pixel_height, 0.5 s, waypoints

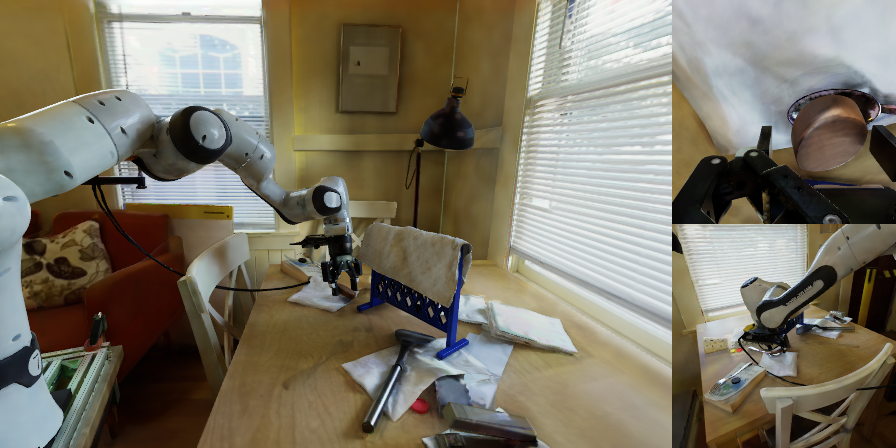R 31 406 913, 12 96 -27, 75 9 65, 74. Camera 430, 0 21 98, 100 -1 0

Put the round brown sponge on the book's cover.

R345291028500500500499
